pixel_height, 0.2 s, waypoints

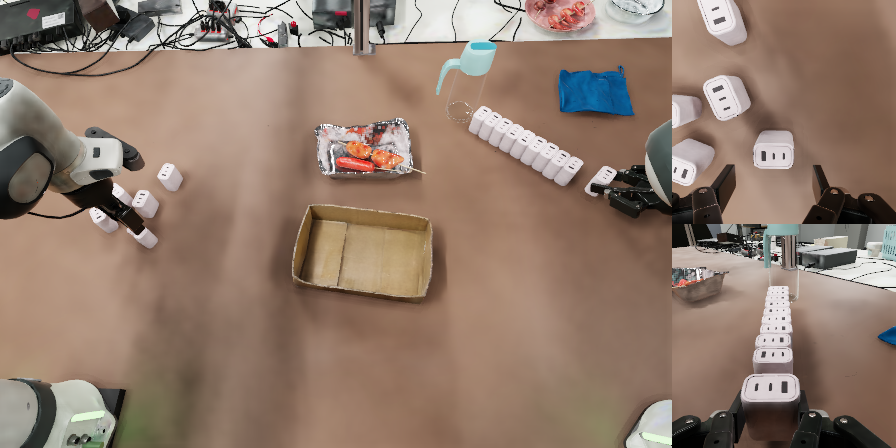R 528 733 469, -66 44 61, 69 2 73, 44. L -464 689 376, 0 100 -1, 85 -1 -53, 69. Camera 782, -5 89 46, 100 5 0

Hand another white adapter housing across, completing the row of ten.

R602182048502499499460 L127221091501502500499
